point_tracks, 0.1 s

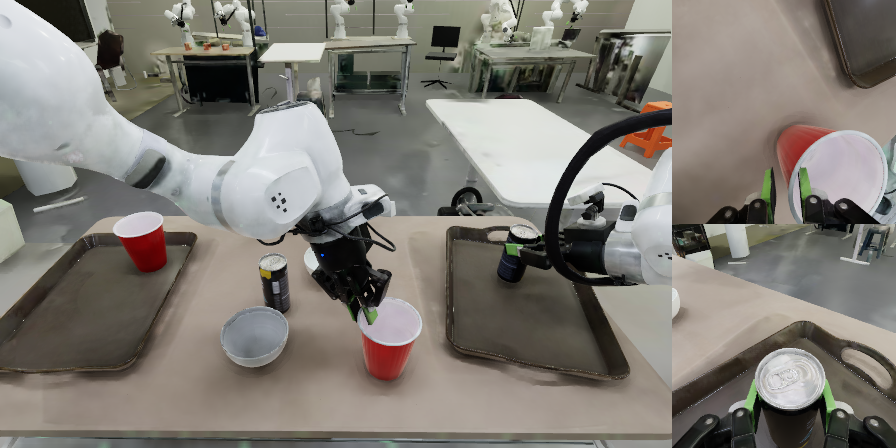R 374 42 761, -52 -4 85, 82 -32 48, 52. L 45 145 609, 31 84 45, 81 2 -59, 21. Camera 551, 0 -84 -54
0: (583.9, 250.6, 0.658)
1: (509.3, 250.7, 0.743)
2: (530.0, 238.5, 0.778)
10: (341.0, 253.8, 0.555)
11: (374.3, 314.9, 0.597)
12: (352.9, 310.8, 0.621)

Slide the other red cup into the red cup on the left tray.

0: (584.0, 252.8, 0.660)
1: (514.3, 249.7, 0.752)
2: (525.8, 242.9, 0.772)
10: (341.5, 253.9, 0.556)
11: (371.0, 314.6, 0.601)
12: (356.8, 311.8, 0.618)
